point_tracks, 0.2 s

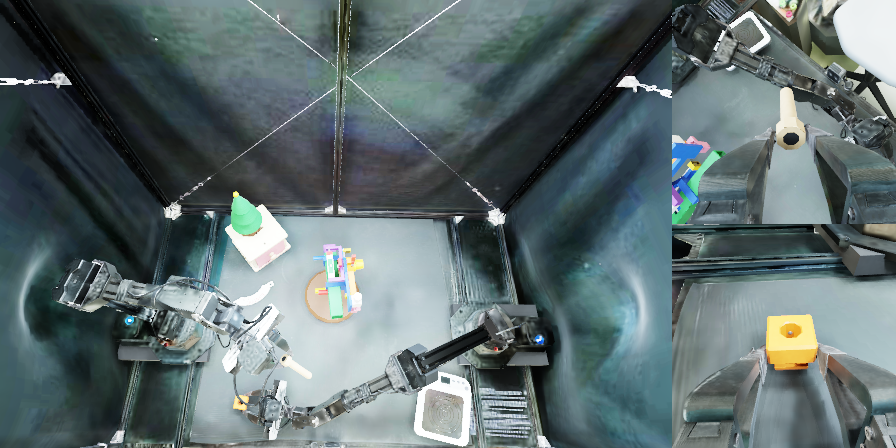R -261 519 1107, -96 -4 28, 15 -91 39, 35. L -113 290 825, 61 63 48, -65 74 -14, 21. Camera 1256, 2 -44 -90
0: (284.2, 410.4, 1.074)
1: (243.7, 413.6, 1.096)
2: (248.4, 392.8, 1.118)
10: (243.1, 330.8, 0.767)
11: (277.2, 365.9, 0.822)
12: (290.0, 350.8, 0.828)

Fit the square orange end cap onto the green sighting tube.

0: (285.3, 411.0, 1.044)
1: (245.4, 404.8, 1.075)
2: (246.7, 397.4, 1.078)
10: (255.3, 326.1, 0.807)
11: (282.9, 357.3, 0.872)
12: (289.1, 350.5, 0.877)
